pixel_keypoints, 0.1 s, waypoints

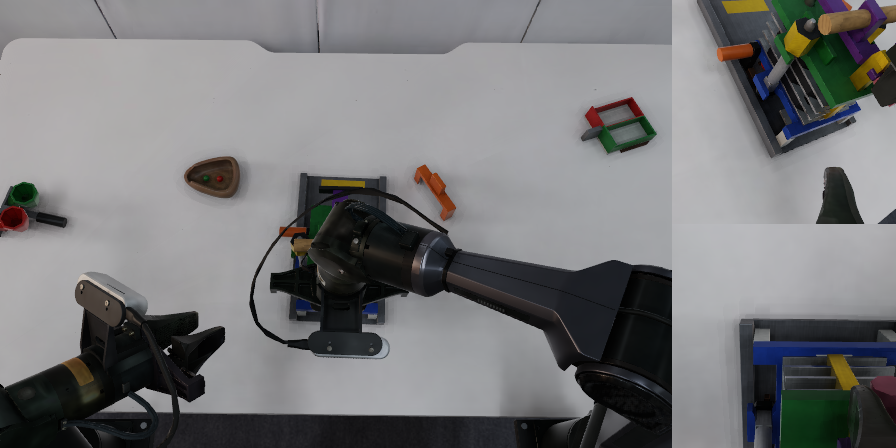R 1 103 721, -4 39 92, -100 -3 -3, 14. L -155 121 624, 62 -25 75, 78 26 -57, 40. Camera 858, 0 -38 -92

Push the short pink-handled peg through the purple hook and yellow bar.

R506577499520617500483616499 L268729500384674498347642502
